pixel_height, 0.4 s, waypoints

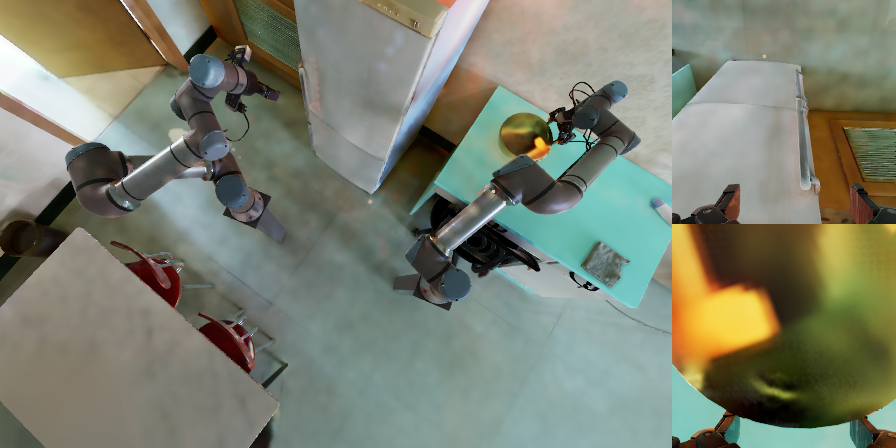R 953 1290 667, -12 99 -3, -19 1 98, 87. L -232 948 660, 32 84 43, -83 3 56, 88. Camera 1366, 0 98 20, 100 0 0

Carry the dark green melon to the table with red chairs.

R548134079500500500501 L276095414502508499500
